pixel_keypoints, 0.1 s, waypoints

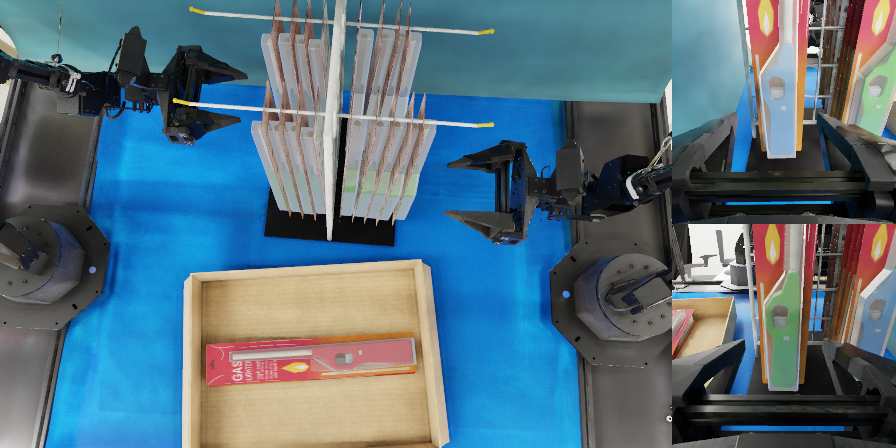R 180 -52 809, -100 -9 1, 9 -96 27, 70. L -157 -199 847, 100 7 -5, -8 96 -26, 70. Camera 916, 1 -27 -96

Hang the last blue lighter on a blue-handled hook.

R699459499618494499620406501 L323308499394355498401275501
